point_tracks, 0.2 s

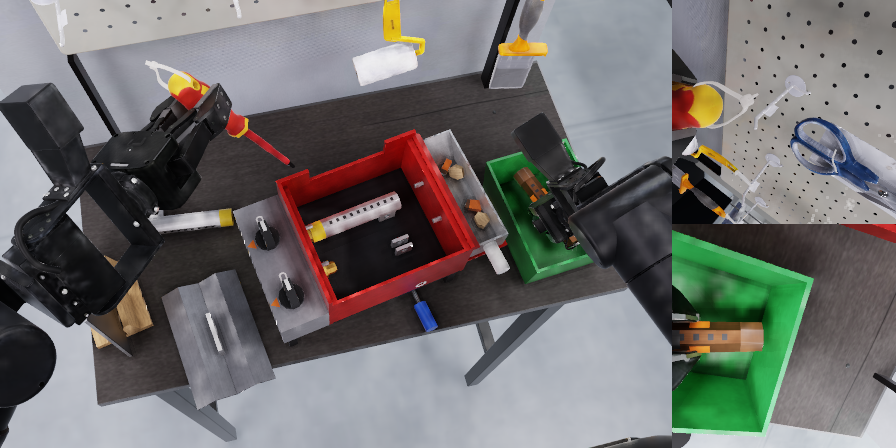R 303 -26 987, 3 -7 100, 83 -56 -6, 24. L -134 -120 687, 42 -73 53, 83 7 -55, 31. Camera 953, 0 -39 -92
0: (574.3, 209.3, 0.868)
1: (534.9, 214.1, 0.989)
2: (560.9, 196.9, 0.986)
10: (132.0, 188.1, 0.623)
11: (220.6, 102.5, 0.673)
12: (183.7, 103.7, 0.701)

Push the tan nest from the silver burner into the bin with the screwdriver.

0: (575.1, 207.8, 0.867)
1: (530.7, 215.9, 0.989)
2: (566.4, 192.4, 0.985)
10: (103.1, 206.1, 0.627)
11: (188.2, 117.5, 0.674)
12: (176.4, 117.9, 0.688)
